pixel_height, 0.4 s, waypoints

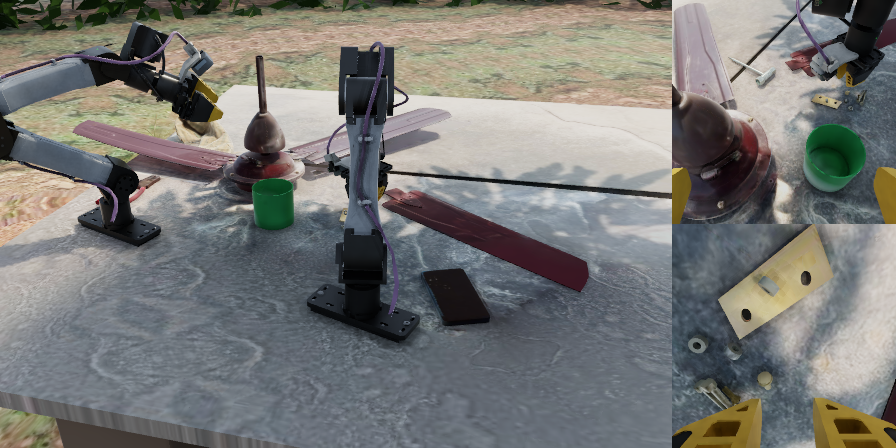R 63 663 1315, 0 100 4, 69 -3 73, 22. L -263 455 1377, 86 46 23, 25 2 -97, 92. Camera 711, 0 48 88, 100 1 0

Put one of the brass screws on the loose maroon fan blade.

R364209040494496501501 L212095288498534494501
